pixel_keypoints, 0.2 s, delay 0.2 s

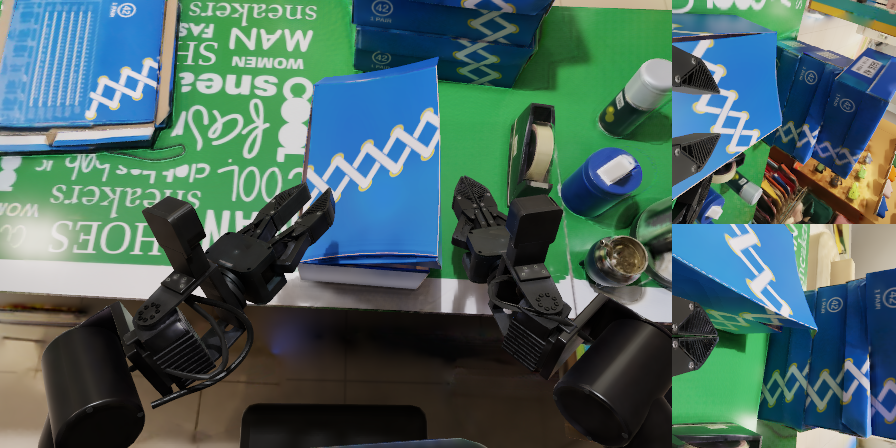R 192 -54 708, -12 -68 73, 99 -12 6, 0. L -27 -34 621, 56 -62 55, 79 22 -57, 36. Camera 797, 0 -34 -94

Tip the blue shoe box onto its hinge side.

R669542515626460513639455513 L439532521515452519475445532
